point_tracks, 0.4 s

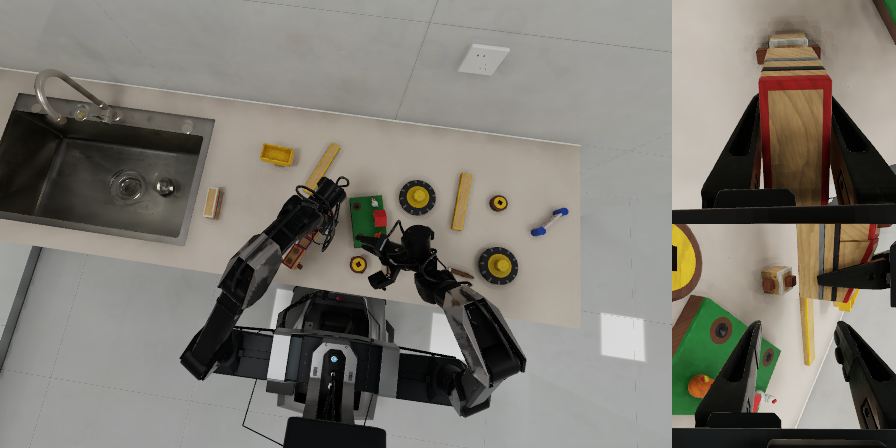R 77 51 831, -79 -24 56, -39 -51 -77, 47. L -42 -11 869, 11 3 99, 83 55 -10, 31. Camera 950, -1 -19 -98
0: (403.1, 255.3, 0.764)
1: (367.3, 247.8, 0.857)
2: (359.6, 236.7, 0.805)
10: (314.0, 218.4, 0.749)
11: (328.8, 225.1, 0.866)
12: (314.2, 215.4, 0.871)

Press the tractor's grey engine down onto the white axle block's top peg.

10: (314.2, 219.3, 0.755)
11: (324.6, 222.4, 0.873)
12: (318.8, 218.8, 0.875)
